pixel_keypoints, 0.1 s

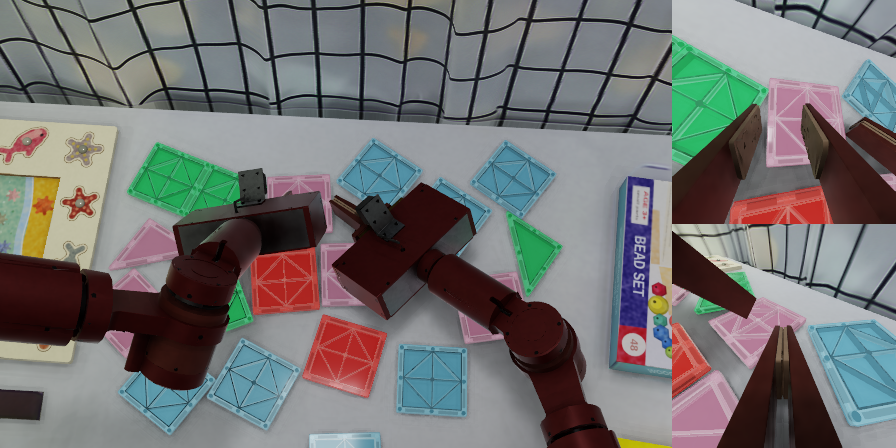R 8 -17 994, -64 -43 64, 71 -64 29, 0. L -72 -22 991, 14 -24 96, 97 -14 -18, 30. Camera 917, 0 -41 -91

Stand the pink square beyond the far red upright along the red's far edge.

R577546499 L416511500460469500423477499
